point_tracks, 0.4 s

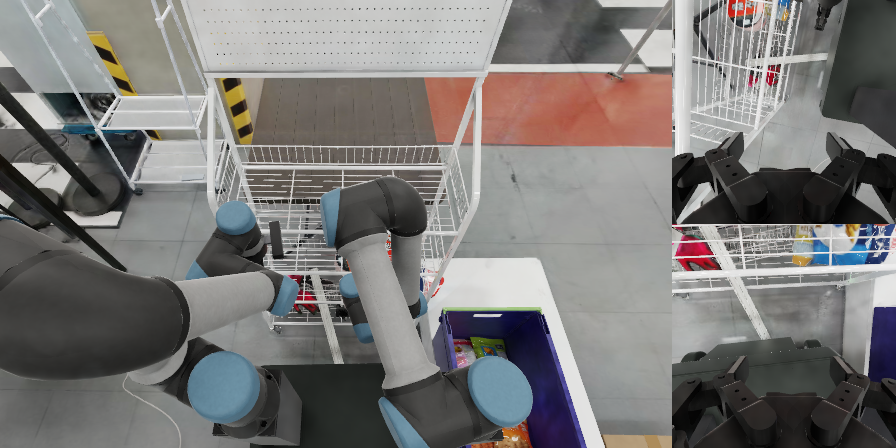R 79 335 1302, 11 55 83, 99 -1 -13, 85. L -209 113 1011, 0 44 90, 18 88 -44, 85. Camera 1817, -1 -54 -84
0: (355.7, 305.7, 1.203)
1: (343.4, 317.4, 1.309)
2: (372.7, 318.2, 1.296)
10: (251.7, 248.0, 0.904)
11: (262.4, 282.7, 0.988)
12: (259.2, 247.4, 1.034)

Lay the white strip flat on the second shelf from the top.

0: (352.7, 310.4, 1.230)
1: (340.9, 321.9, 1.336)
2: (369.6, 321.7, 1.324)
10: (252.1, 252.0, 0.915)
11: (261.9, 286.1, 0.999)
12: (259.8, 251.0, 1.046)
